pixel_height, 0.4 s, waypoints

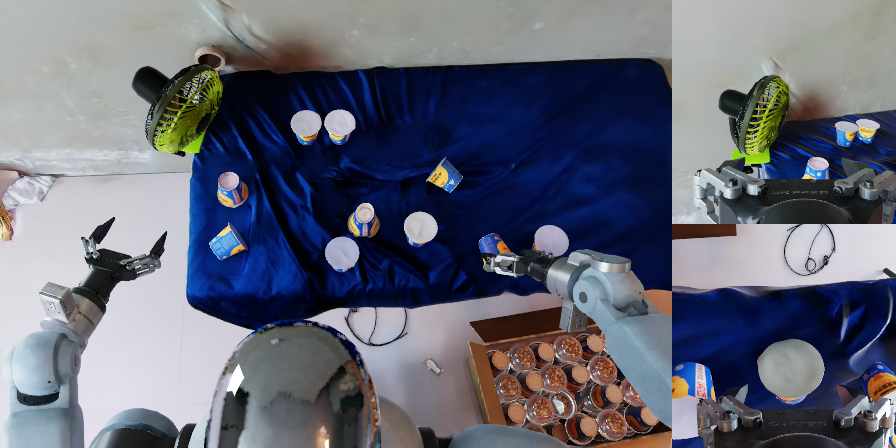R 354 1105 425, -31 78 54, -95 -25 -18, 95. L -355 950 421, 27 31 91, 96 -2 -28, 104. Camera 1159, 0 91 41, 100 0 0

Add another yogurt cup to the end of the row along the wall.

R494252027499500500501
